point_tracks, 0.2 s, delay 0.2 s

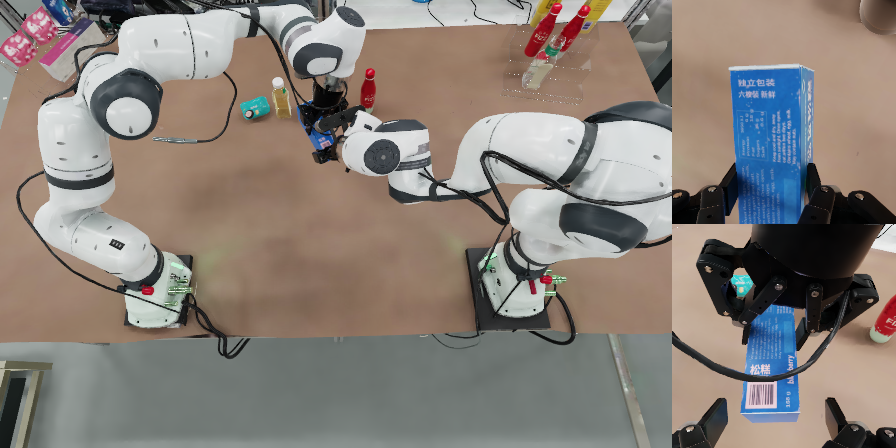R -7 -215 1075, -27 -24 93, 89 -42 15, 85. L -53 -278 1120, -24 47 85, 85 -31 42, 57. Camera 1158, -1 -37 -93
0: (346.2, 149.5, 0.963)
1: (316.5, 154.3, 1.067)
2: (350.2, 139.7, 1.083)
10: (327.0, 97.2, 1.019)
11: (329.4, 125.5, 1.137)
12: (306.1, 131.1, 1.104)

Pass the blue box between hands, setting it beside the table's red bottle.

0: (342.8, 148.7, 0.987)
1: (312.6, 153.9, 1.088)
2: (345.3, 139.6, 1.108)
10: (327.0, 97.3, 1.019)
11: (323.4, 127.0, 1.128)
12: (312.2, 129.7, 1.113)
